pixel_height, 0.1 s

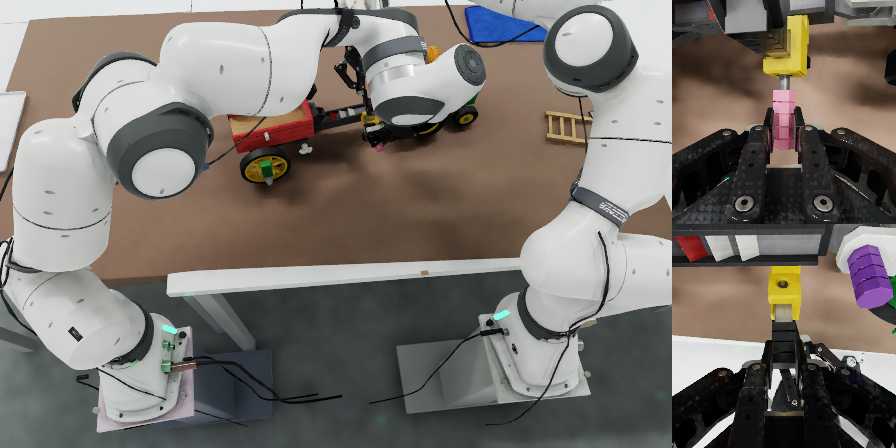R 78 769 681, 18 77 -62, 96 0 27, 21. L 97 831 617, -33 91 25, 92 25 29, 18. Camera 914, 0 90 44, 100 0 0

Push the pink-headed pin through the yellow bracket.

R371100145500500500479 L376136083499501500482
